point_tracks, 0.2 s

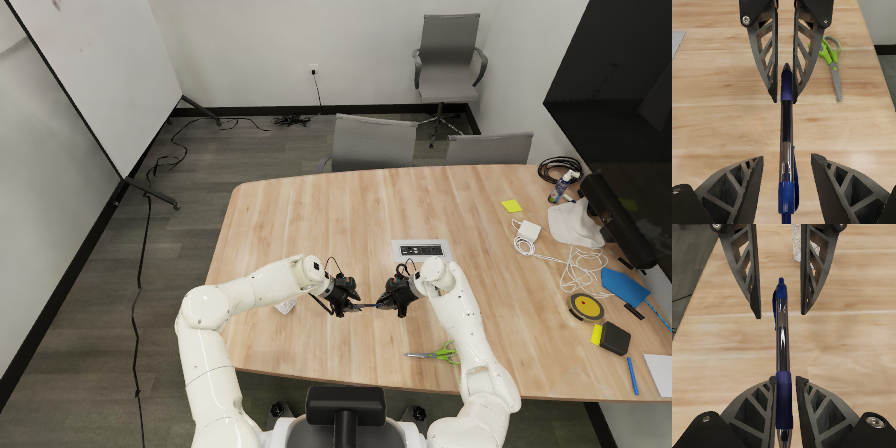R 150 267 1143, -63 49 61, 3 -76 65, 10. L 70 265 1141, 66 50 56, -2 76 -65, 34. Camera 1196, -2 -66 -75
0: (409.1, 291.7, 1.070)
1: (381.8, 309.4, 1.133)
2: (381.4, 301.1, 1.152)
10: (332.9, 290.2, 1.075)
11: (357.4, 312.1, 1.124)
12: (357.1, 297.2, 1.159)

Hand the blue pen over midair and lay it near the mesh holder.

0: (409.1, 291.7, 1.070)
1: (381.8, 308.1, 1.136)
2: (381.5, 302.5, 1.149)
10: (334.0, 290.9, 1.077)
11: (358.4, 307.9, 1.137)
12: (358.3, 302.4, 1.150)
